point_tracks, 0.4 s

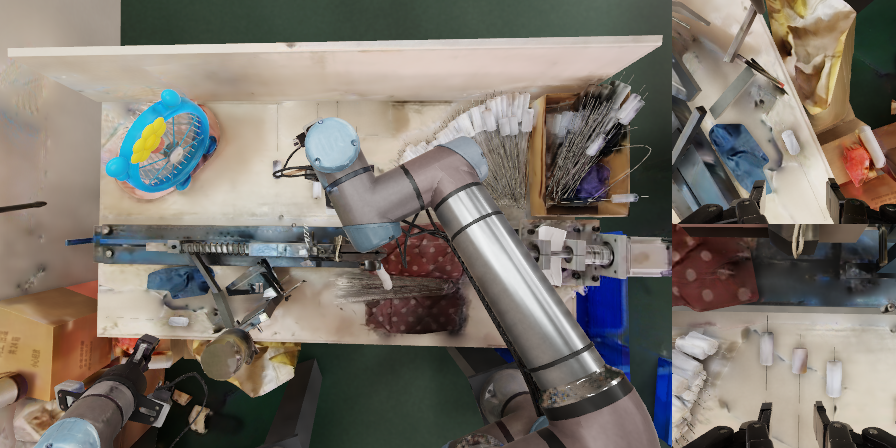R 11 -100 834, 5 3 100, -100 0 5, 36. L -381 262 771, -14 -10 98, -43 90 3, 52. Camera 965, -5 0 -100
0: (338.2, 168.6, 0.715)
1: (353.7, 178.0, 0.833)
2: (328.1, 178.1, 0.836)
10: (122.6, 385.5, 0.653)
11: (139.4, 370.4, 0.772)
12: (154.1, 338.5, 0.770)

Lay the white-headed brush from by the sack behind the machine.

0: (426.1, 186.5, 0.645)
1: (429.7, 192.8, 0.763)
2: (401.1, 192.9, 0.767)
10: (142.5, 343.1, 0.795)
11: (166.9, 342.2, 0.916)
12: (168.2, 312.0, 0.915)
